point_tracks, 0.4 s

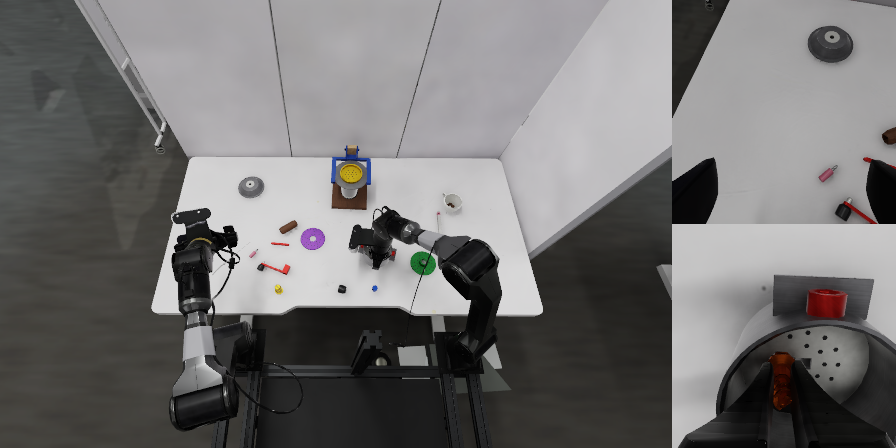R 126 97 1083, -4 46 89, 23 -86 45, 9. L -321 28 886, -17 -22 96, 97 -20 13, 84. Camera 1043, 1 -47 -88
0: (382.0, 238.8, 0.976)
1: (375.1, 258.9, 1.076)
2: (376.8, 250.6, 1.090)
10: (202.4, 248.3, 0.771)
11: (232.1, 230.8, 0.893)
12: (191.2, 239.2, 0.880)

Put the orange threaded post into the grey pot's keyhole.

0: (381.8, 239.6, 0.980)
1: (375.2, 258.1, 1.082)
2: (376.4, 252.4, 1.091)
10: (202.5, 248.4, 0.771)
11: (232.3, 231.0, 0.893)
12: (191.2, 239.3, 0.880)
